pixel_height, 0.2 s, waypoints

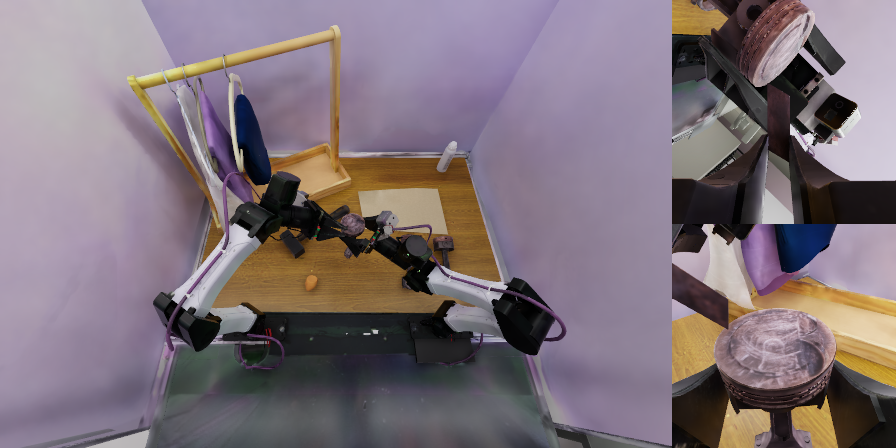R 43 728 392, -82 -15 56, 56 1 83, 71. L 11 650 346, 81 56 17, 37 -72 58, 16. Camera 976, 0 87 49, 100 0 0

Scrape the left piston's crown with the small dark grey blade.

R350227251501501501460 L341232311500499499484
